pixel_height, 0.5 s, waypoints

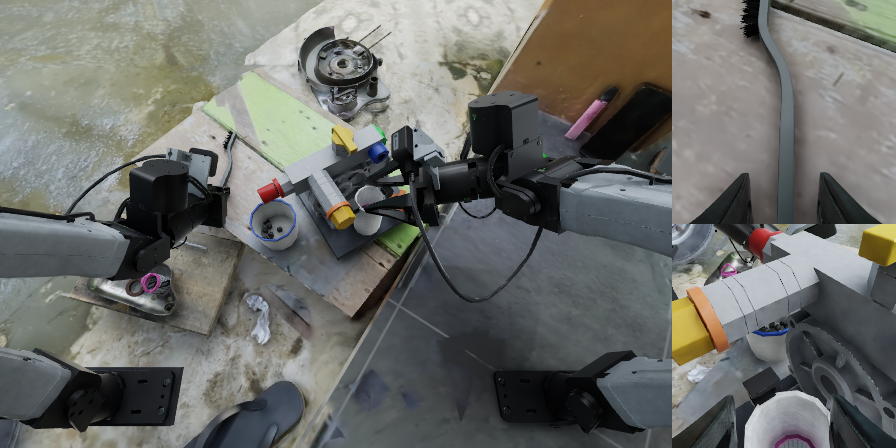R 59 420 228, -92 39 4, 7 4 100, 48. L -235 549 306, 12 65 75, 98 1 -17, 34. Camera 692, 0 92 39, 100 0 0

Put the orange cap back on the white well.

R417183279500524488518 L212215226479551494501
